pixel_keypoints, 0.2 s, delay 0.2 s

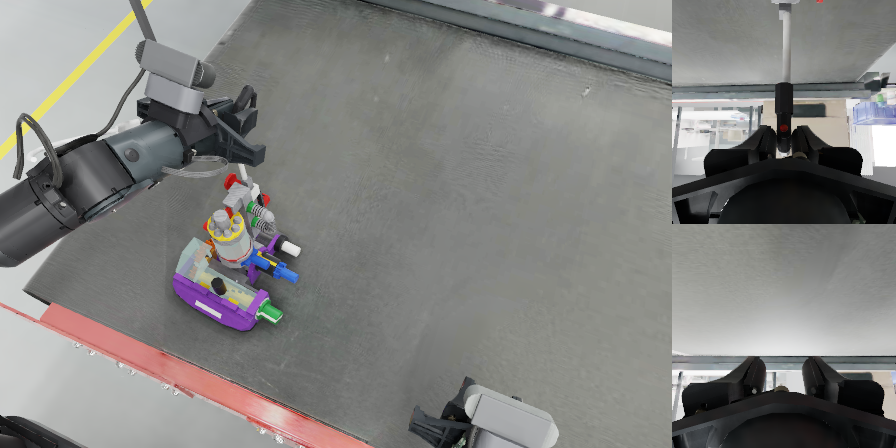R 178 205 552, 31 -38 87, -93 -33 19, 32. L -125 -138 598, 42 -45 79, -88 -40 24, 13. Camera 760, 0 -49 -87

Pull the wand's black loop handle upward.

R649880500677778499629749501 L334380495394329491408337496
